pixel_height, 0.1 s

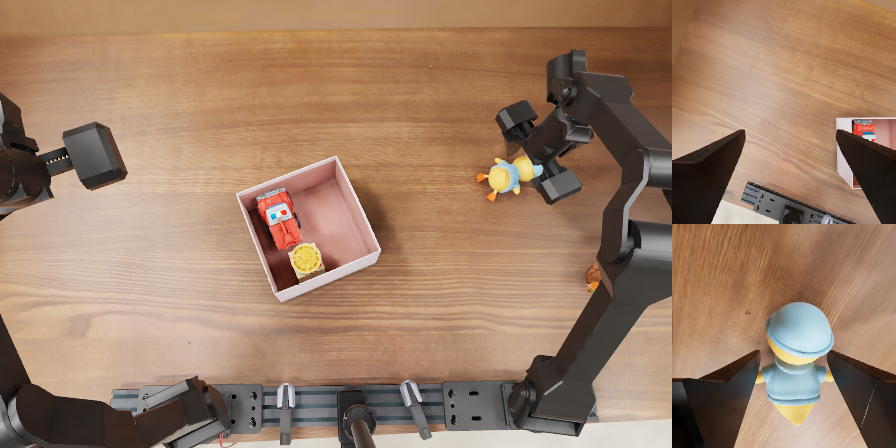R 350 751 353, 0 100 2, 40 2 -91, 60. L -326 476 202, -15 93 33, 93 1 38, 85. Camera 787, 0 95 31, 100 0 0

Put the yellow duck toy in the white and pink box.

R519170031500500500459 L059185311500500500499
